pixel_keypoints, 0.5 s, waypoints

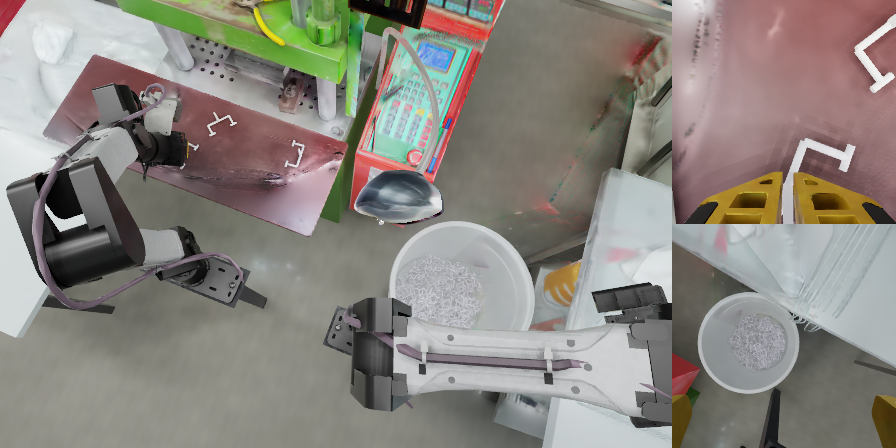R 368 154 499, 46 18 87, 16 95 -28, 94. L -341 -163 875, 9 -16 98, 99 11 -7, 4. Camera 827, 0 -27 -96

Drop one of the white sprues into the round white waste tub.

R820703500781617500815760500 L308382299360367312352362314
